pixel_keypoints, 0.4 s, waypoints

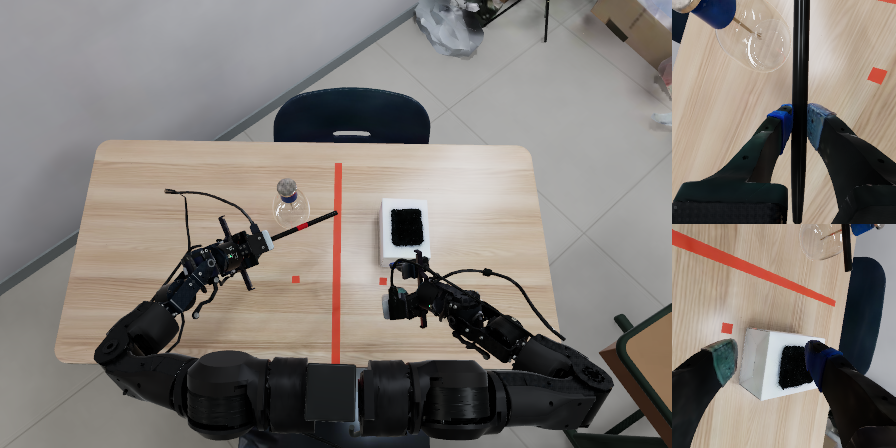R 124 113 1018, -53 -22 82, -13 -94 -33, 49. L -175 47 1093, 42 -18 89, 38 92 1, 11. Camera 1179, 1 -37 -93

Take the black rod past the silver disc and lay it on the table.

R599610500561604501558556499 L365599548402592542399581546
